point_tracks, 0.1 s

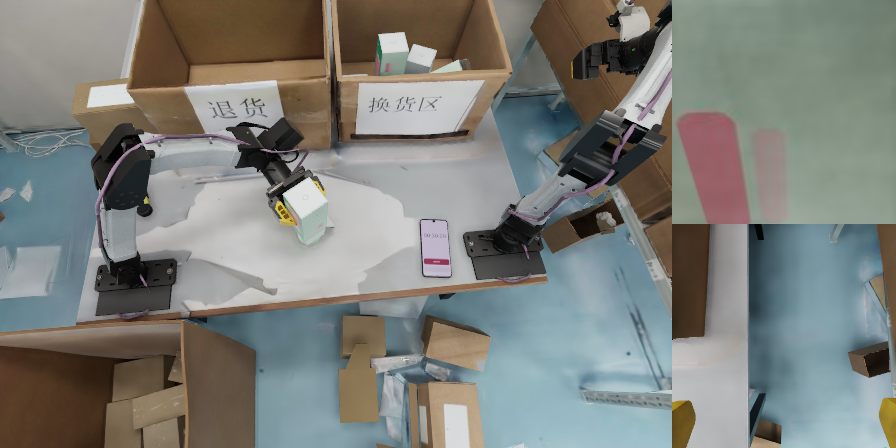R 582 -341 793, 0 -11 99, 99 -10 -1, 94. L -66 -27 814, 60 78 -20, 80 -56 22, 69. Camera 911, -1 -40 -92
0: (648.6, 47.9, 0.674)
1: (575.3, 71.2, 0.793)
2: (627.4, 65.7, 0.793)
10: (276.6, 172.1, 0.837)
11: (322.7, 201.3, 0.823)
12: (290.3, 223.1, 0.804)

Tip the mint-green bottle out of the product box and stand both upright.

10: (281.4, 167.8, 0.839)
11: (326.5, 197.1, 0.819)
12: (294.5, 217.6, 0.799)
